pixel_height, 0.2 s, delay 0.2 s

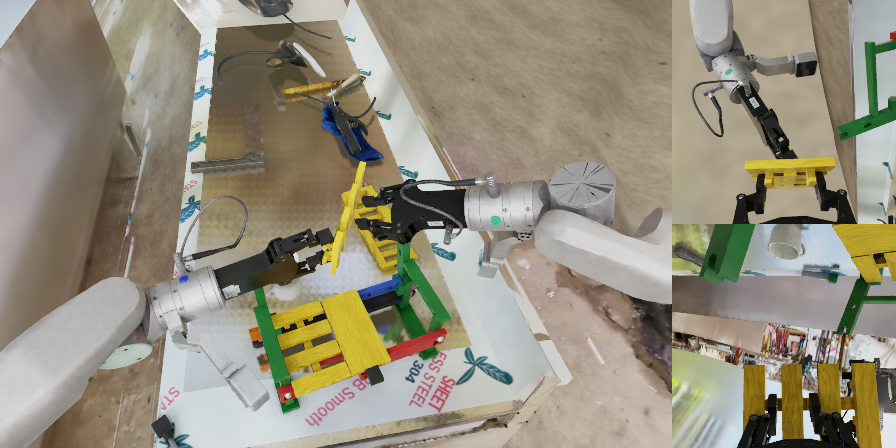R 48 420 414, -86 39 33, -27 21 -94, 30. L -21 430 357, 91 -4 41, -5 98 21, 48. Camera 694, 0 73 68, 100 0 0

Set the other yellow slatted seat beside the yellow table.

R361214267500500500499 L320249264500500500456
